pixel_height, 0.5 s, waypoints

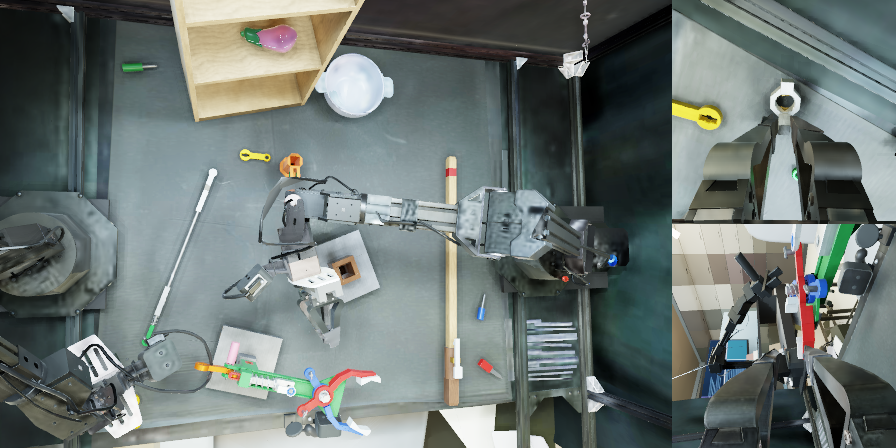R 171 687 -131, 24 12 -97, -7 99 10, 18. L -164 830 -193, 0 100 1, -46 -1 89, 9. Camera 850, 25 96 7, 97 -26 0

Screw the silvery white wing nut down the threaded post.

R330338164500500501499 L115384070500502500491
